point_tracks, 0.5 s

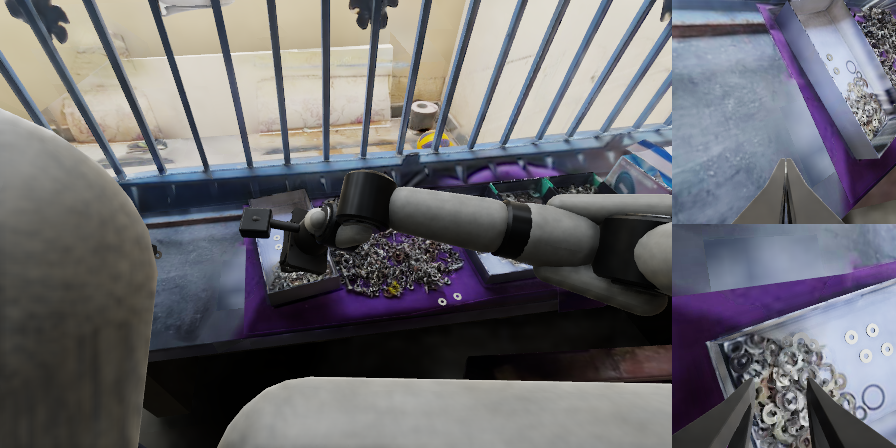R -85 64 589, -49 45 74, 4 -84 53, 32. L -313 44 556, 54 3 84, 83 -15 -53, 0. Base. Camera 549, 1 -69 -72
0: (318.7, 230.7, 0.500)
1: (286.3, 273.8, 0.575)
2: (289.6, 247.3, 0.603)
10: (60.6, 254.0, 0.455)
11: (152.5, 249.8, 0.551)
12: (146.0, 251.0, 0.562)
base: (0.000, 0.000, 0.000)

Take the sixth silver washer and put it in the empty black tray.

0: (354.2, 229.6, 0.494)
1: (324.7, 277.2, 0.571)
2: (326.1, 250.7, 0.601)
10: (38.5, 244.7, 0.446)
11: (130.6, 252.9, 0.548)
12: (123.0, 252.5, 0.557)
